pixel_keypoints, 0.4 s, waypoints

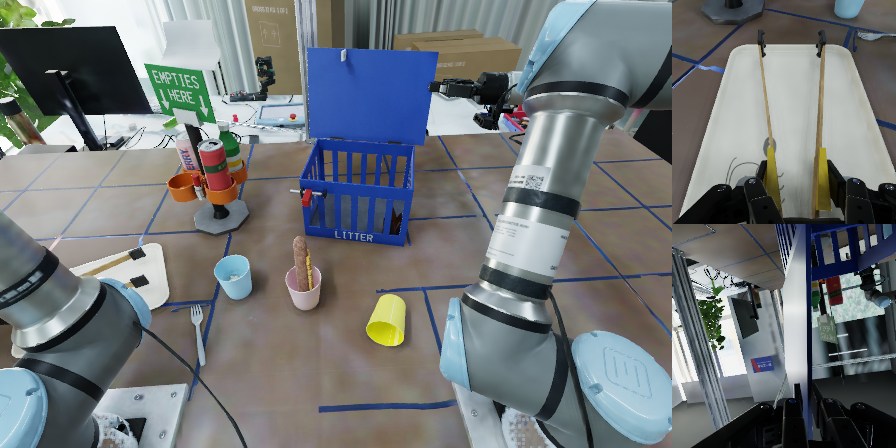R 237 -339 824, -100 -6 6, -9 52 -85, 13. L -638 166 731, 61 32 72, 45 61 -65, 52. Camera 651, -2 -73 -68

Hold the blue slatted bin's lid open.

R645298500594294496596297504 L142601510212633512216600506
